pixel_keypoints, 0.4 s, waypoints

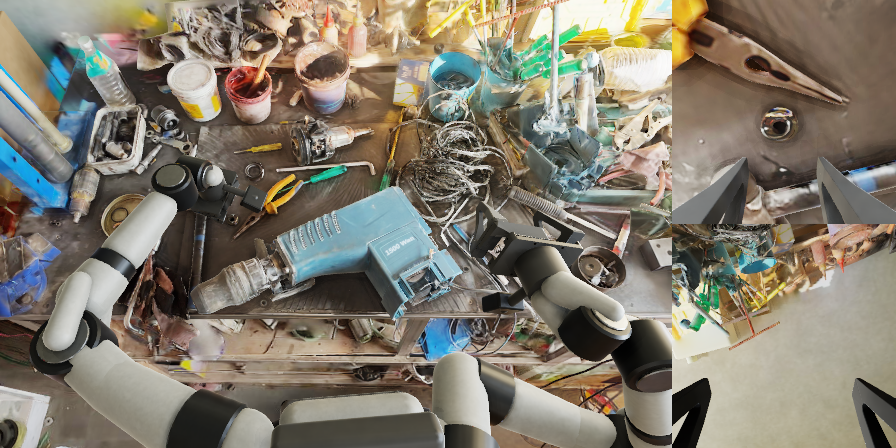R 247 -13 644, -8 -68 73, -96 -14 -23, 89. L -245 -28 990, 0 46 89, -27 85 -45, 43. Camera 906, -2 -45 -89

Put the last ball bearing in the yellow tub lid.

L384451537391512533402473534
